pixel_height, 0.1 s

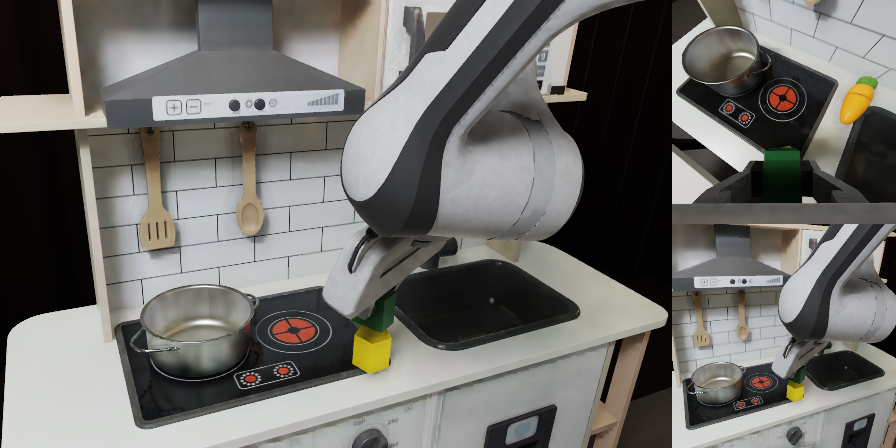R 56 317 550, -26 95 17, 56 0 83, 25. Camera 399, 2 39 92, 100 -5 0

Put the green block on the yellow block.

R374297082500500500490
